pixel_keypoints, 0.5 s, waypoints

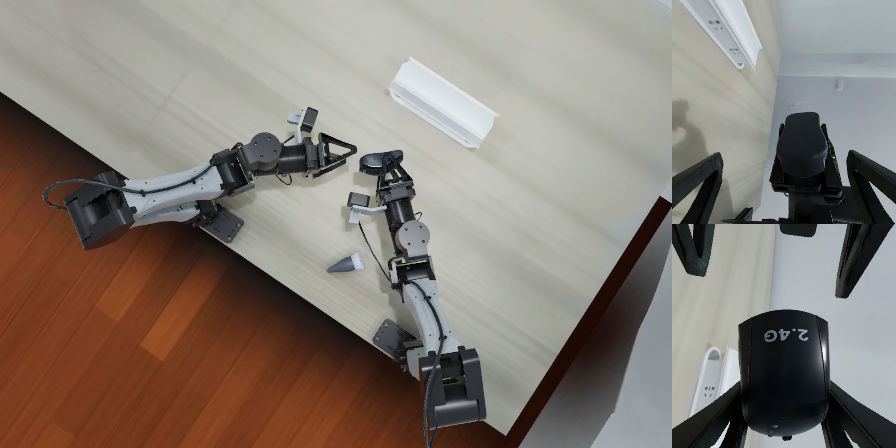R 103 -126 951, -23 -96 15, 1 -15 -99, 52. L 18 -144 960, 97 -11 21, 20 -7 -98, 98. Camera 1157, 0 -5 -100

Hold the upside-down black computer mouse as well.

R568492493550409452552407493 L475423486536396461530413468
